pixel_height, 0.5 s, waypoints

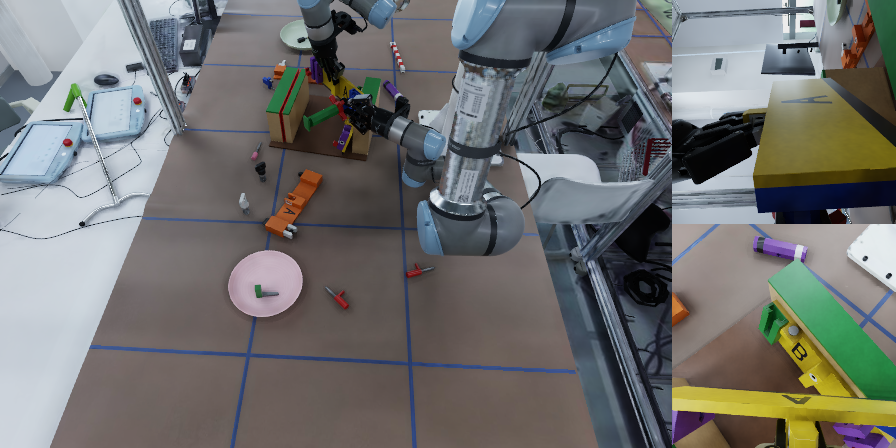R -11 800 1128, 20 97 16, 61 0 -79, 21. L 23 817 1021, -82 -1 57, -2 100 -2, 26. Camera 1026, 0 82 58, 100 0 0

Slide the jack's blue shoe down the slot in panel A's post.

R333079226500500500479 L345108199500500500474
